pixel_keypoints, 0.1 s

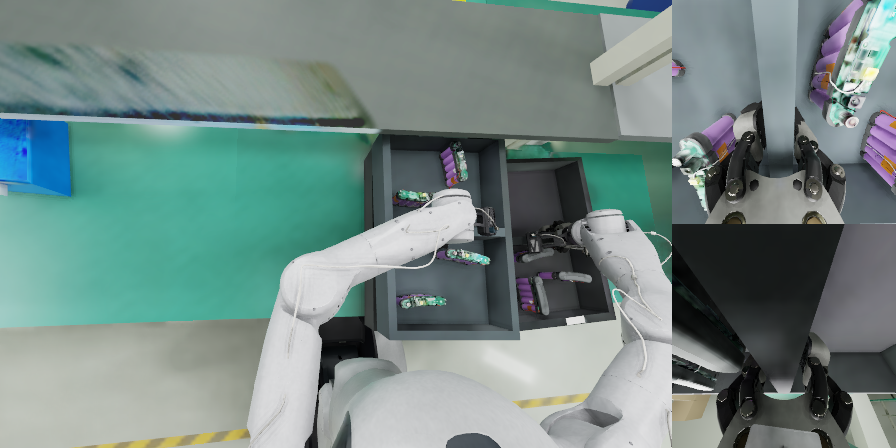R 730 49 1027, 6 14 99, -8 -99 14, 45. L 292 27 832, 24 16 96, 0 99 -16, 25. Camera 994, 12 -16 -98

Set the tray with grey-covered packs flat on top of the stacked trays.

R734518504710527506708518500 L607507515603520515603510510
